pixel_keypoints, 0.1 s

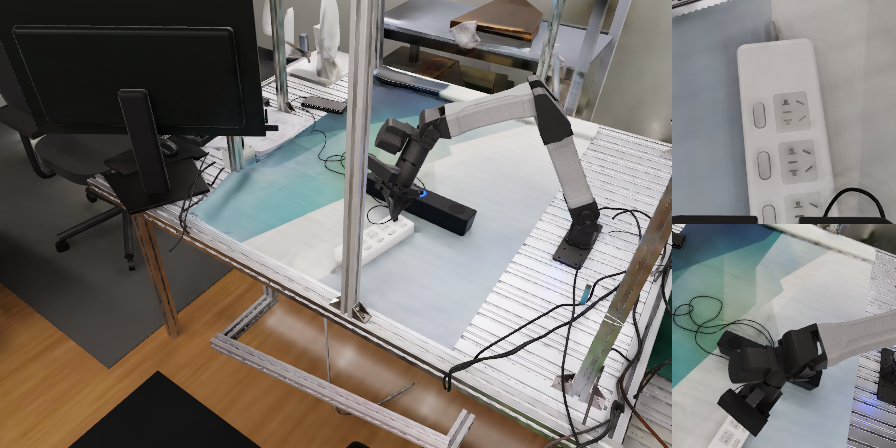R 146 -22 1341, -41 85 33, -58 -52 63, 0. Camera 914, 0 -77 -64

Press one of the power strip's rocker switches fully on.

R580431496560498497555492497
